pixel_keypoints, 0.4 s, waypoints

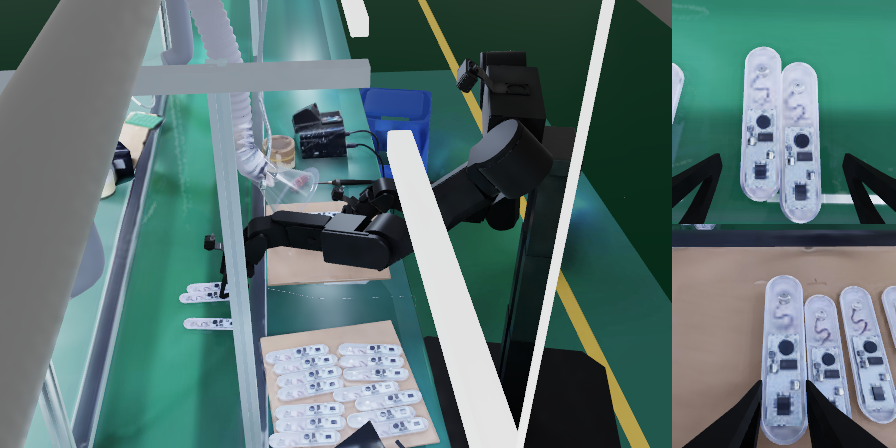R 7 26 2046, -69 62 38, -7 -57 82, 33. L -277 145 1924, -56 72 42, -10 -56 82, 94. Camera 1213, 0 -83 -56

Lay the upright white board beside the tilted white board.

R536474501504522503503509498 L415536501391564502390610499
